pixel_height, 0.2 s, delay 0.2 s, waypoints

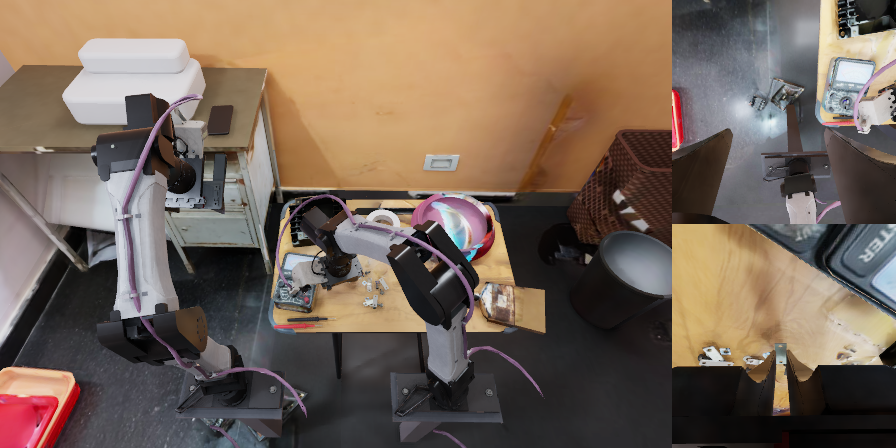R 14 878 440, -3 100 3, -35 -4 93, 9. L -284 593 457, 2 88 48, 100 1 -5, 87. Camera 905, -2 82 57, 100 3 0

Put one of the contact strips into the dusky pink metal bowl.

R352276033502500500491 L199206312
